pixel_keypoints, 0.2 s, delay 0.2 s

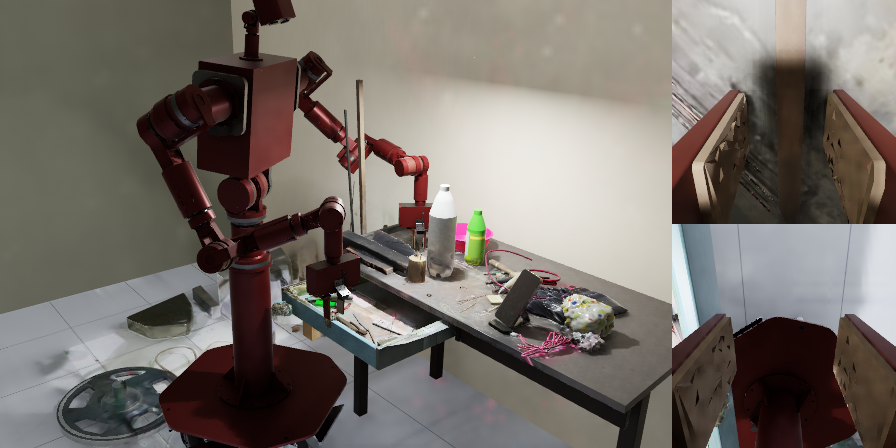R -6 227 1697, 1 94 33, -79 21 -58, 36. L 284 68 2245, 1 94 34, -100 -1 4, 27. Camera 856, 0 -94 -34

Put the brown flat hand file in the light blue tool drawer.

R498567500507624501488635499 L583483501576532501587533501
